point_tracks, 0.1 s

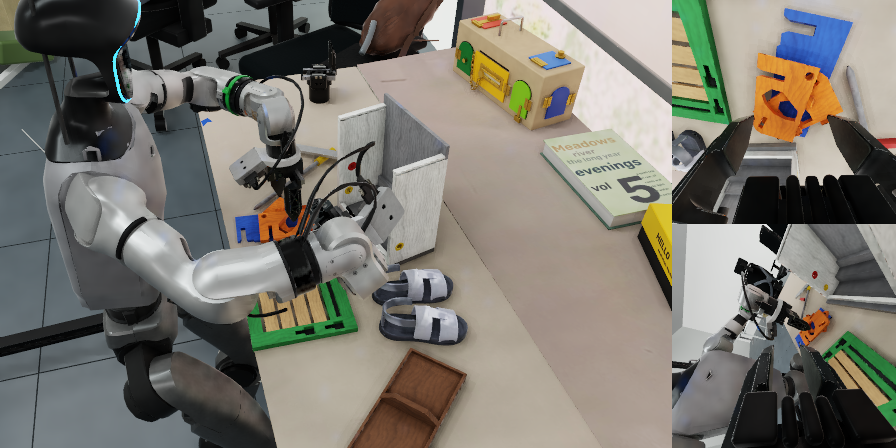R -20 -17 886, -29 -45 85, 51 68 53, 28. L -88 -37 1107, 3 81 59, -36 -54 76, 80. Camera 767, 0 -75 -67
0: (348.1, 253.4, 0.784)
1: (312.8, 200.0, 0.873)
2: (330.7, 223.5, 0.898)
10: (280.8, 143.0, 1.036)
11: (278.1, 188.9, 1.145)
12: (295.0, 218.4, 1.069)

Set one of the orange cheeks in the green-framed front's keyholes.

0: (348.4, 252.6, 0.783)
1: (313.2, 199.4, 0.872)
2: (331.0, 222.8, 0.898)
10: (284.9, 148.3, 1.023)
11: (283.6, 188.7, 1.138)
12: (295.8, 223.3, 1.065)
